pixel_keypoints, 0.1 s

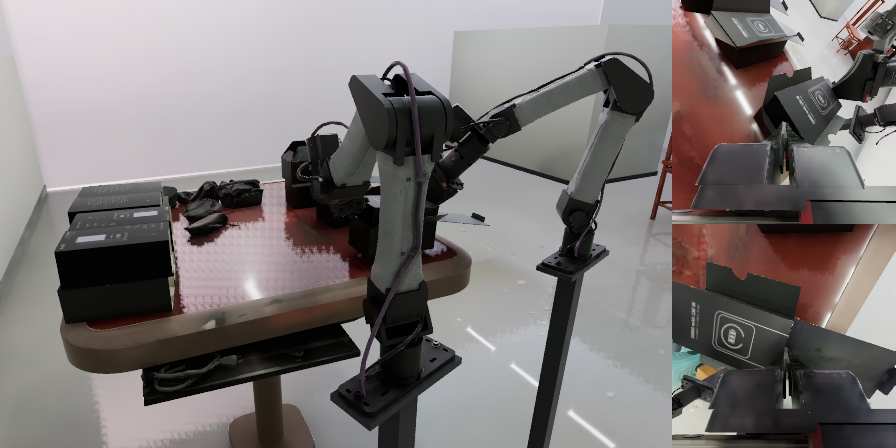R 224 -45 1137, -61 60 52, 68 4 74, 0. L 52 -40 1044, 32 -4 95, 88 -36 -31, 0. Camera 469, -1 -93 -36

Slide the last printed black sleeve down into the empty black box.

R631410496592459499597459499 L500465495517465499509470497
